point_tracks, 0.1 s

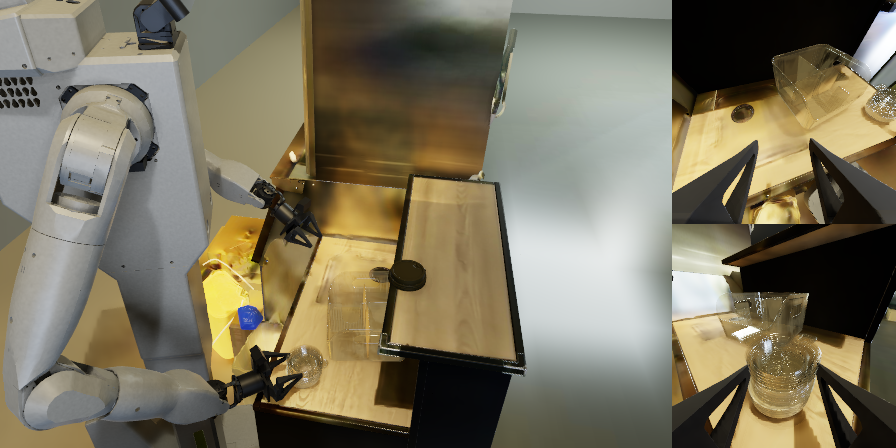R -115 373 1349, 88 -26 40, 48 49 -73, 76. L -69 49 1612, 75 66 -7, -50 49 -71, 60. Camera 1135, 0 -83 -56
0: (248.6, 384.2, 1.301)
1: (284.6, 354.1, 1.384)
2: (299.9, 379.7, 1.313)
10: (285.4, 214.3, 1.620)
11: (307.0, 246.3, 1.583)
12: (320.6, 233.1, 1.640)

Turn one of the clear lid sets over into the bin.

0: (248.6, 384.3, 1.301)
1: (285.1, 354.8, 1.381)
2: (299.4, 378.8, 1.316)
10: (285.4, 214.3, 1.620)
11: (307.0, 246.3, 1.583)
12: (320.6, 233.0, 1.640)
